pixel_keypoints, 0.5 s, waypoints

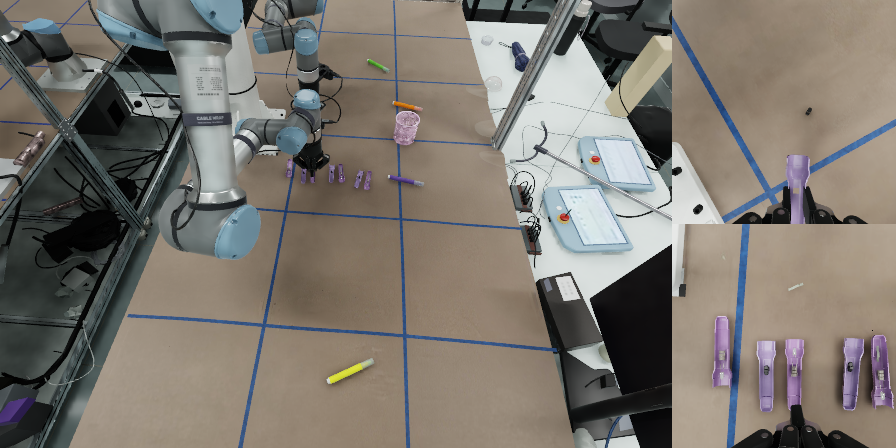R -85 -184 1285, -1 56 83, 100 2 0, 1. L -98 -421 1409, 0 56 83, 81 49 -33, 16. Camera 1005, 1 -56 -83

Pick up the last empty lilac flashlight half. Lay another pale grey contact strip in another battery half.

R475387498475424498477424498 L474314476478353482473353474
